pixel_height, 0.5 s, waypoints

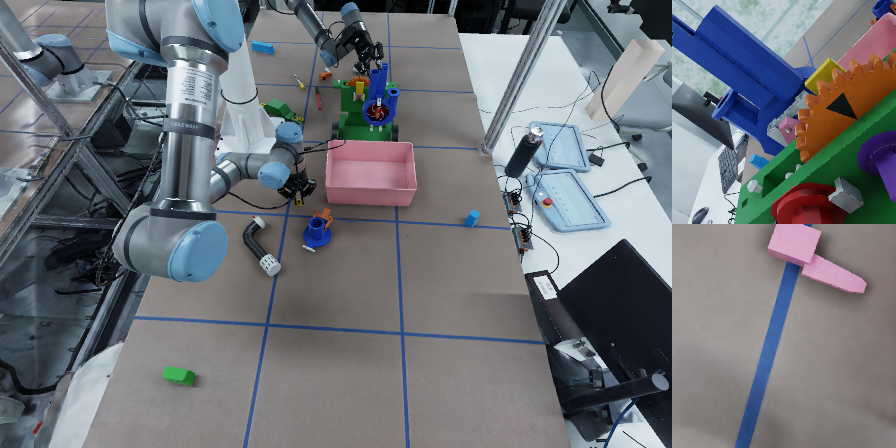R -134 966 778, 0 100 0, 98 0 20, 20. L 154 778 1271, 33 34 -88, -65 76 5, 45. Camera 1012, 0 82 57, 100 0 0

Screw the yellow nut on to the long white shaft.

R299200049500500501480 L375073234500500500501
